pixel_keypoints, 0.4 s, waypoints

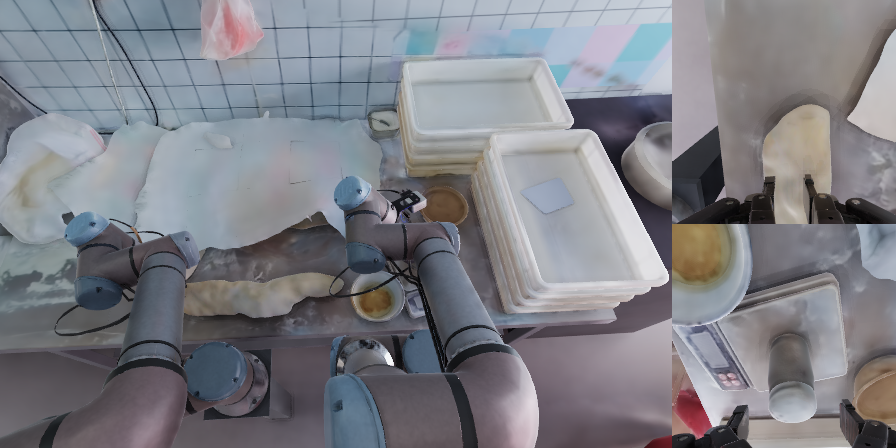R 213 53 988, 60 38 70, -5 -86 51, 74. L -410 175 984, 29 54 79, -2 -82 57, 25. Camera 1041, -1 -50 -86

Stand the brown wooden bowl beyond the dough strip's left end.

R587476435598535454606489435 L314569500347590498343609502
